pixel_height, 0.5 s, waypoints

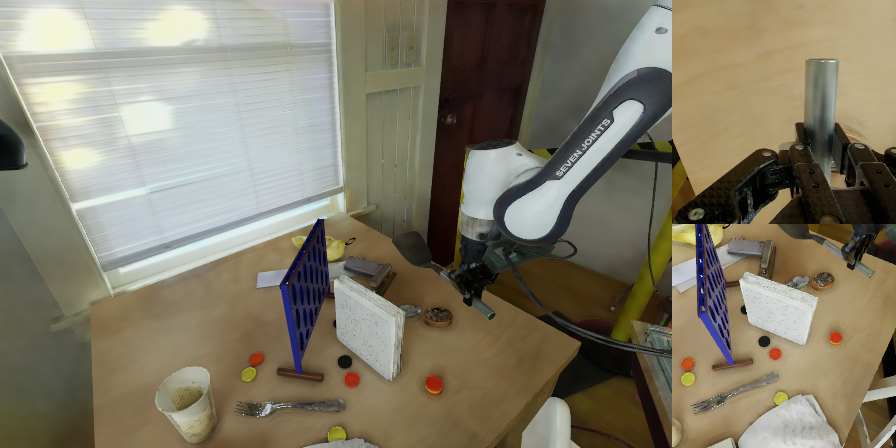R 270 505 564, 2 100 -1, -92 1 -39, 21. Camera 601, -3 47 88, 100 7 0

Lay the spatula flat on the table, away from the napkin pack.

R478301054501490502479
